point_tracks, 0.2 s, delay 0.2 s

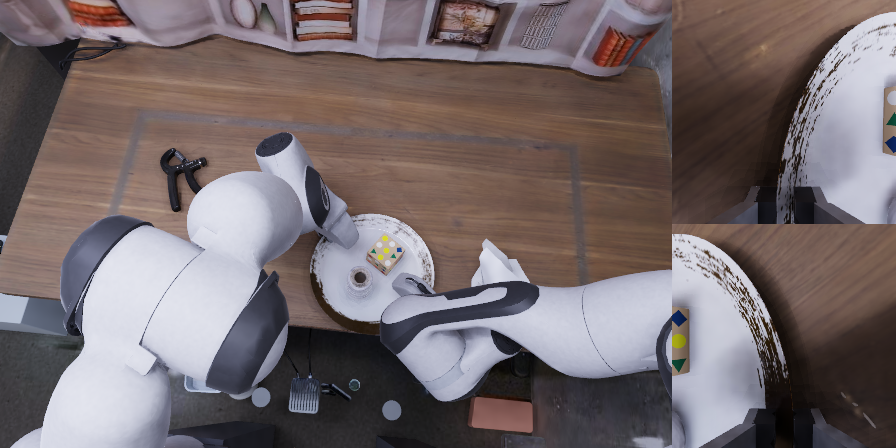R 170 177 997, -31 7 95, 69 70 17, 9. L -21 23 1055, 30 57 77, 71 41 -58, 9. Camera 1020, 0 -35 -94
0: (451.0, 318.0, 0.883)
1: (414.9, 306.3, 0.994)
2: (424.4, 316.0, 0.999)
10: (306.9, 200.9, 0.963)
11: (331.0, 237.3, 1.047)
12: (321.7, 231.7, 1.063)

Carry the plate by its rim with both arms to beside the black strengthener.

0: (428.6, 309.2, 0.850)
1: (395.0, 299.6, 0.962)
2: (402.7, 307.2, 0.965)
10: (282.1, 191.7, 0.926)
11: (307.9, 229.9, 1.011)
12: (300.7, 225.4, 1.024)
